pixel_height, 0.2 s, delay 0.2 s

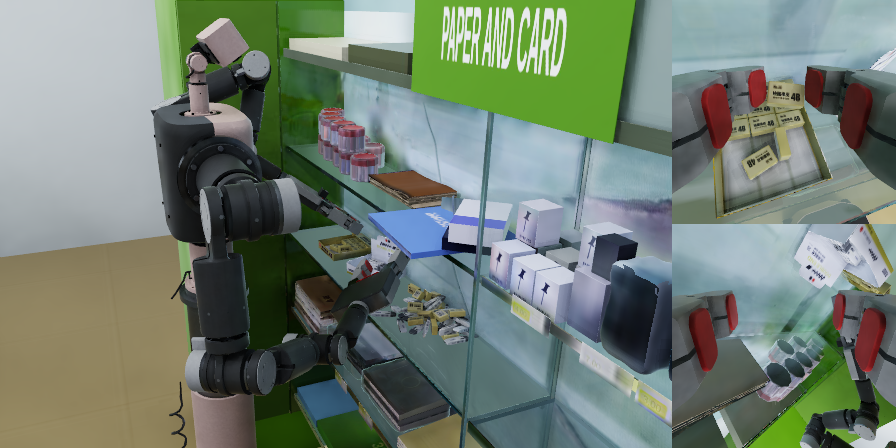R 129 613 1436, 30 -8 95, -80 52 29, 106. L 68 660 1774, 83 56 3, 11 -11 -99, 40. Camera 744, 0 34 94, 100 0 0

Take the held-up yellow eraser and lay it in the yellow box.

R387250150473489407501 L358228084500500500499
